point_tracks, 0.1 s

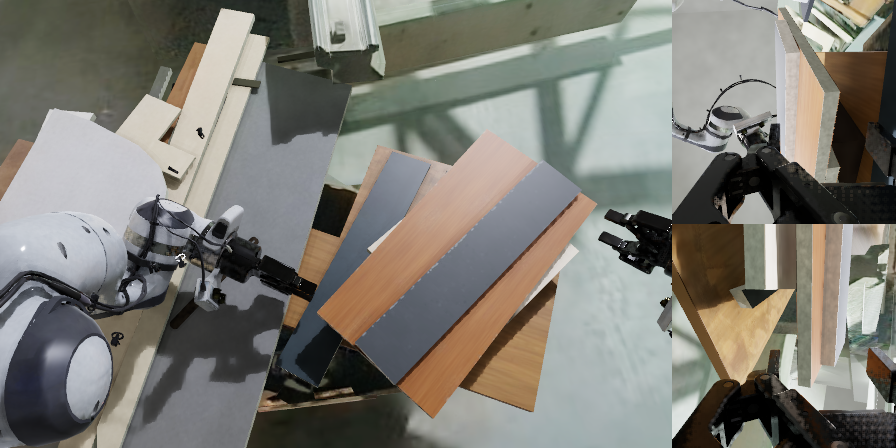R 513 4 902, -70 -43 57, -26 -59 -76, 66. L -46 125 864, 91 42 -4, -11 31 95, 65. Camera 913, 0 -40 -92
0: (676.8, 256.1, 0.834)
1: (603.0, 239.0, 0.935)
2: (610.9, 212.4, 0.870)
10: (251.3, 264.8, 0.868)
11: (309.6, 296.6, 0.905)
12: (312.3, 288.6, 0.824)

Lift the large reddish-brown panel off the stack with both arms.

0: (659.4, 251.2, 0.853)
1: (589.3, 233.5, 0.951)
2: (595.2, 210.3, 0.893)
10: (264.8, 271.3, 0.874)
11: (322.6, 302.1, 0.903)
12: (325.8, 296.1, 0.837)
